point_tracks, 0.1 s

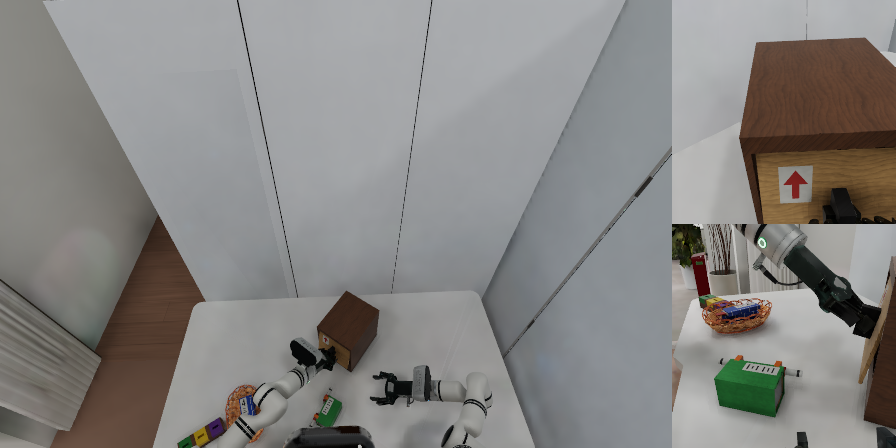R 133 540 1126, -84 20 50, 20 -74 64, 60. L -18 444 1174, 48 -4 87, 80 42 -43, 12. Camera 1271, -3 -69 -72
0: (411.0, 389.4, 1.066)
1: (374.7, 401.0, 1.100)
2: (377.9, 375.5, 1.152)
10: (311.6, 367.5, 1.069)
11: (334.4, 356.0, 1.167)
12: (327.0, 350.6, 1.181)

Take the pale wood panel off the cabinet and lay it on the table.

10: (308.5, 371.5, 1.062)
11: (330.2, 358.7, 1.163)
12: (325.6, 355.3, 1.172)
